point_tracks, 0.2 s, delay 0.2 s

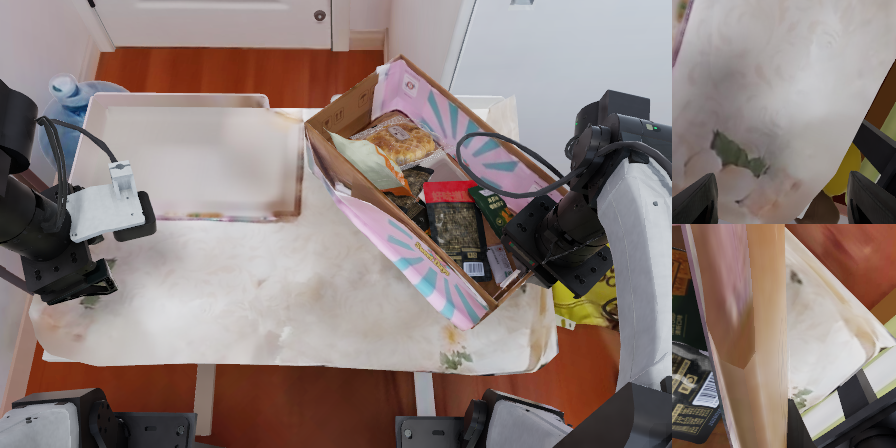R 227 56 621, -5 43 90, 67 69 -29, 4. L -269 42 602, 17 37 92, 41 82 -40, 65. Camera 707, 0 -42 -91
0: (576.1, 228.5, 0.513)
1: (521.6, 264.2, 0.625)
2: (537.1, 278.6, 0.618)
10: (25.3, 222.2, 0.492)
11: (108.5, 293.4, 0.585)
12: (91.0, 230.4, 0.619)

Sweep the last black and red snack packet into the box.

0: (519.6, 184.2, 0.530)
1: (477.2, 227.5, 0.642)
2: (491.5, 236.7, 0.637)
10: (18.7, 225.6, 0.487)
11: (102.4, 296.6, 0.581)
12: (85.0, 232.1, 0.614)
